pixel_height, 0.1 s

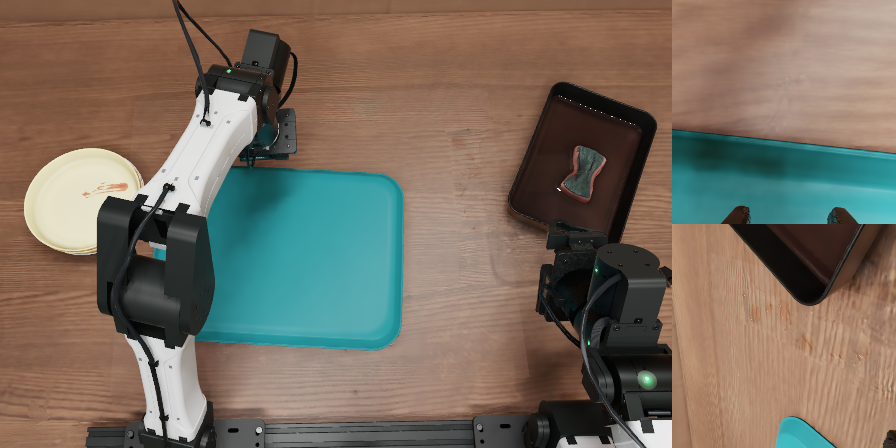R 284 729 221, -3 65 76, 3 76 -65, 69. L -112 812 413, 1 98 22, 100 -2 5, 27. Camera 900, -1 94 33, 100 1 0

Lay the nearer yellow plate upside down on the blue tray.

R553248170500500500501 L243153098501497497499
